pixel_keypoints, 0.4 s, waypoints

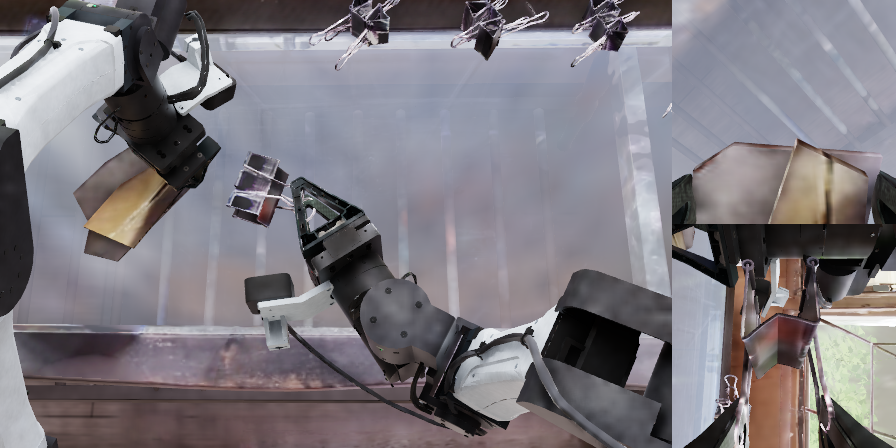R -30 -22 793, -53 -76 38, -9 -39 -92, 38. L -192 -79 938, 4 33 94, 75 62 -25, 86. Camera 864, -4 -33 -94

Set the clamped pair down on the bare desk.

R506612508449473500443442506 L297291457358405464295339460
